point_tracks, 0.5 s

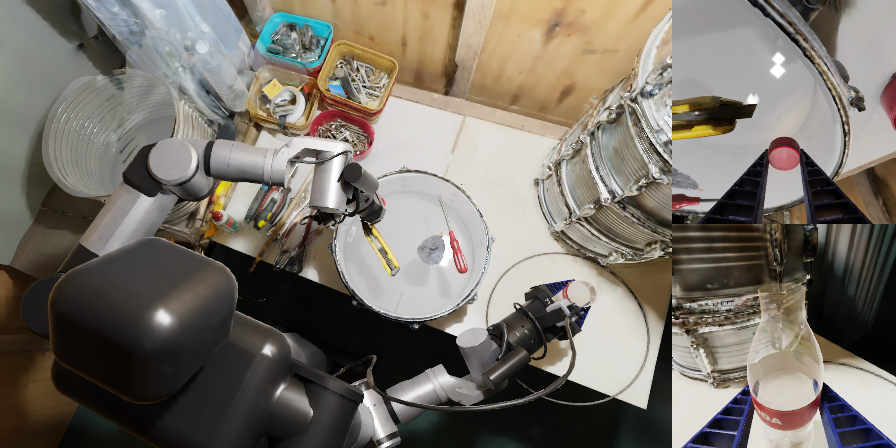R 544 153 885, 85 -49 18, 53 80 -28, 55. L 102 -50 957, 35 15 93, -38 -88 28, 32. Camera 1078, -14 -25 -96
0: (539.2, 321.6, 0.863)
1: (568.3, 278.5, 0.895)
2: (591.8, 307.0, 0.874)
10: (364.0, 192.5, 0.846)
11: (373.8, 194.2, 0.965)
12: (382.6, 212.7, 0.950)

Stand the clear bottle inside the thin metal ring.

0: (534.4, 321.6, 0.888)
1: (568.5, 287.2, 0.916)
2: (578.8, 299.6, 0.907)
10: (363.7, 192.1, 0.846)
11: (376.2, 199.3, 0.960)
12: (379.6, 206.5, 0.954)
